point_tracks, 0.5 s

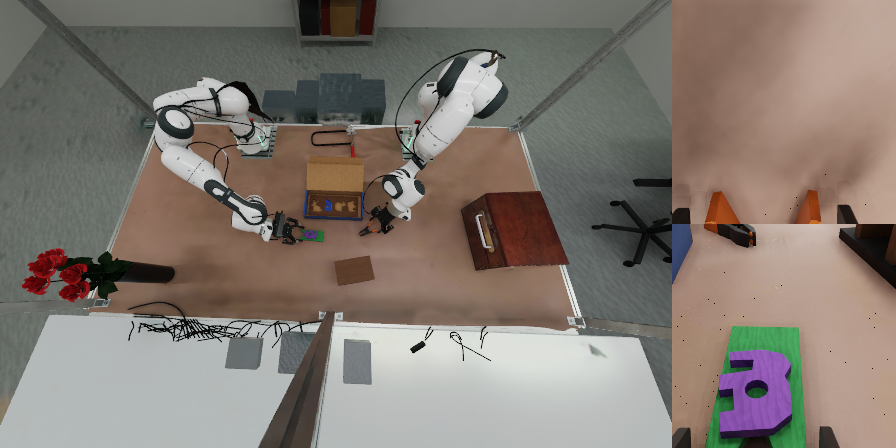R -184 56 1083, 85 23 47, -9 95 -31, 73. L 214 13 1092, -36 48 80, 47 83 -28, 80. Camera 1063, -1 -31 -95
0: (281.1, 229.3, 1.026)
1: (303.7, 226.1, 1.097)
2: (301.3, 242.4, 1.069)
10: (386.9, 215.2, 0.995)
11: (379.5, 233.9, 1.078)
12: (370.0, 218.9, 1.106)

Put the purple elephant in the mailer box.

0: (279.0, 228.4, 1.022)
1: (301.7, 225.2, 1.093)
2: (299.3, 241.4, 1.065)
10: (388.1, 214.0, 0.986)
11: (380.6, 233.0, 1.069)
12: (370.9, 217.8, 1.097)
